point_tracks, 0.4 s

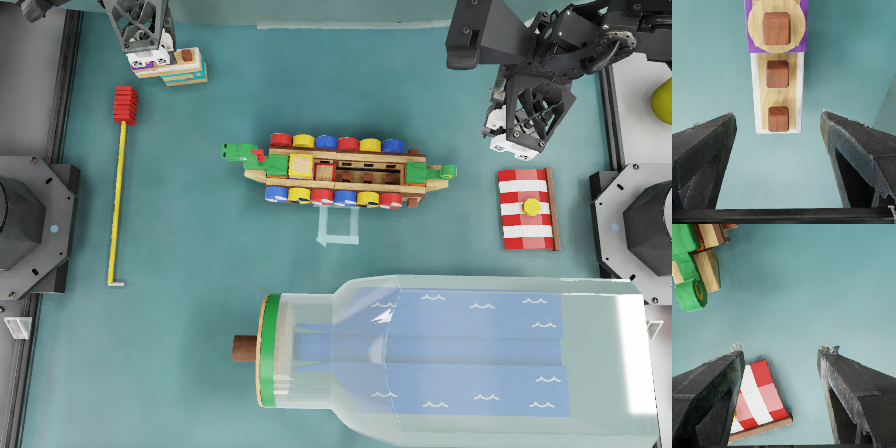R 198 -137 569, -17 13 98, 29 -94 17, 40. L -236 -255 640, -1 20 98, -13 -97 20, 46. Camera 667, 1 -21 -98
0: (557.7, 69.2, 0.452)
1: (490.3, 135.4, 0.564)
2: (501.5, 91.7, 0.574)
10: (129.6, -21.3, 0.523)
11: (165.4, 20.4, 0.647)
12: (168.2, 62.4, 0.634)

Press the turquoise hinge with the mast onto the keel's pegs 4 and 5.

0: (557.7, 69.1, 0.452)
1: (490.2, 135.4, 0.564)
2: (501.5, 91.7, 0.574)
10: (144.6, 5.9, 0.566)
11: (175.3, 40.1, 0.690)
12: (178.2, 79.9, 0.677)
